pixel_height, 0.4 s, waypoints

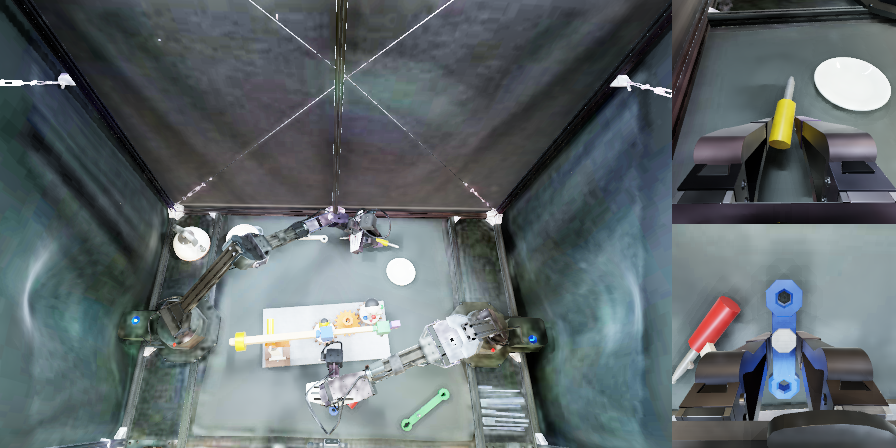R 18 1218 43, 2 100 -1, -100 2 2, 17. L 178 1222 541, 85 51 -14, -15 -2 -99, 17. Camera 1256, 2 90 45, 100 -2 0

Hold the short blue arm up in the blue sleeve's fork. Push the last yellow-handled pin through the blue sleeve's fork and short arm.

R333382095583492506483 L378244169505533495483
